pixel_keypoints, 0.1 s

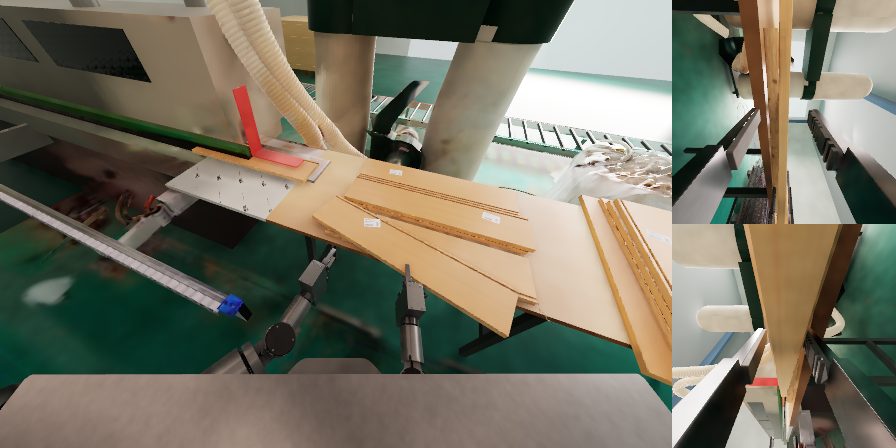R 221 150 676, 16 -73 66, 0 67 74, 30. L -12 108 713, 47 -66 59, 0 -66 -75, 40. Base. Camera 629, 1 -67 -74

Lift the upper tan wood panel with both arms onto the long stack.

R571625503569566520569571487 L477592500496541505497554495 B500500500
